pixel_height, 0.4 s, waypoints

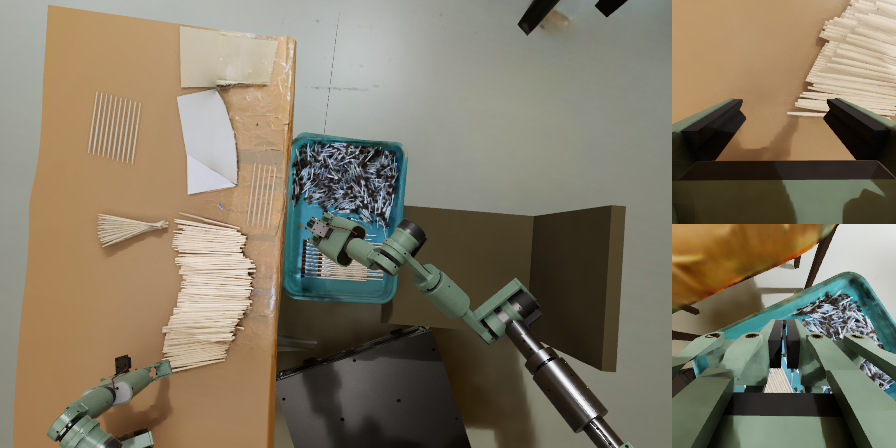R -55 1247 46, -46 85 26, 49 0 87, 4. L -429 1146 -285, 2 100 1, 96 -3 28, 75. Camera 1428, 0 100 4, 100 0 0

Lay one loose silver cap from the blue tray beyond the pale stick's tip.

R305238286500481500496 L148369283500500500500
